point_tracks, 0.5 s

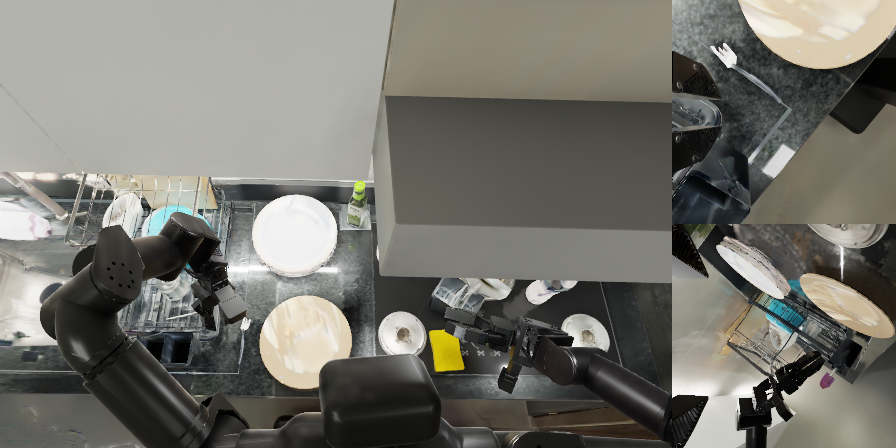R 251 223 1076, -95 -25 19, -23 12 -97, 98. L -297 247 1136, -9 70 71, -79 39 -48, 24. Camera 1279, 1 -43 -90
0: (492.2, 332.1, 1.052)
1: (441.1, 309.9, 1.132)
2: (441.0, 325.7, 1.019)
10: (213.4, 294.0, 1.051)
11: (210.0, 326.4, 1.125)
12: (226.0, 317.8, 1.146)

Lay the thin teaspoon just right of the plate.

0: (492.2, 332.1, 1.052)
1: (441.1, 310.0, 1.132)
2: (441.0, 325.7, 1.019)
10: (188.3, 289.2, 1.023)
11: (193.1, 321.3, 1.104)
12: (205.7, 307.6, 1.128)
